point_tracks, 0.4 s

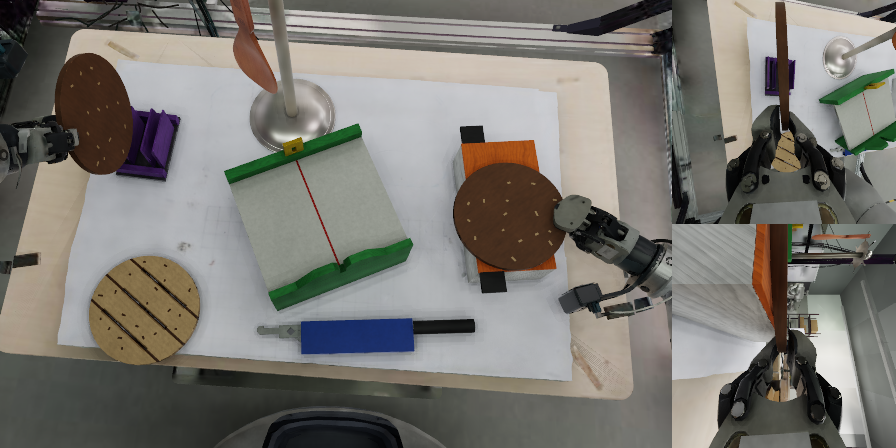R 335 -21 878, -84 -52 17, 0 -31 -95, 9. L -351 -116 766, 22 -27 94, 97 -1 -23, 9. Camera 906, 0 -31 -95
0: (630.7, 252.4, 0.857)
1: (554.1, 213.5, 0.892)
2: (561.2, 207.1, 0.864)
10: (1.2, 149.7, 0.654)
11: (79.9, 135.7, 0.763)
12: (60.6, 136.8, 0.770)

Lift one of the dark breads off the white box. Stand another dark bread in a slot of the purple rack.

0: (630.7, 252.4, 0.857)
1: (555.2, 212.5, 0.887)
2: (560.0, 208.1, 0.868)
10: (9.2, 129.7, 0.655)
11: (78.1, 123.2, 0.769)
12: (64.1, 122.6, 0.771)
